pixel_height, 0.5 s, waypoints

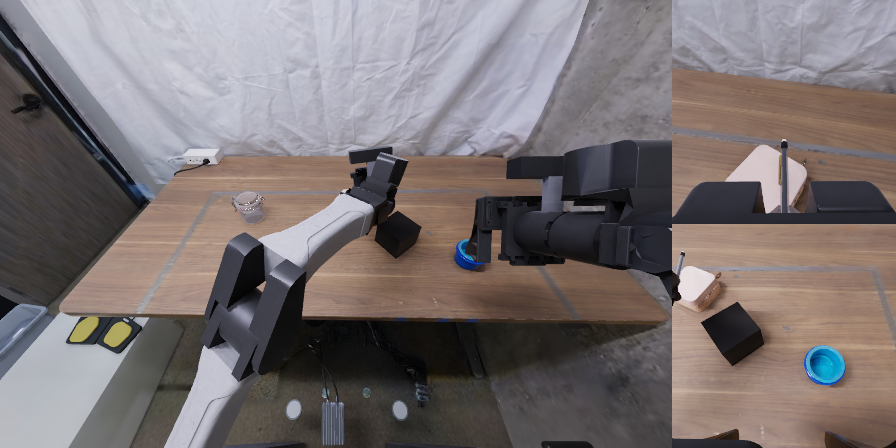R 278 336 247, 2 69 73, 100 -1 -2, 74. L 74 411 499, -9 36 93, 99 -6 12, 5. Camera 543, -1 73 69, 100 1 0

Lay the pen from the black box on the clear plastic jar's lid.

R491251207500500500500 L293174175506502502495
